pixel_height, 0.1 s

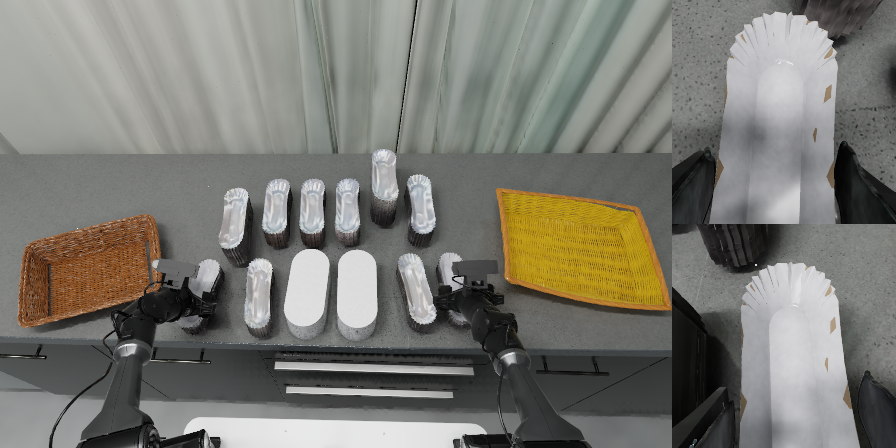R 256 912 434, -5 73 69, 100 3 4, 63. L -333 916 424, 13 80 59, 98 0 -21, 63. Camera 986, -2 83 56, 100 2 0

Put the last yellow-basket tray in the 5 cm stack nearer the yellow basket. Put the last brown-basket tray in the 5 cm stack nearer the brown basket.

R457289071501499499496 L198295070500500500496
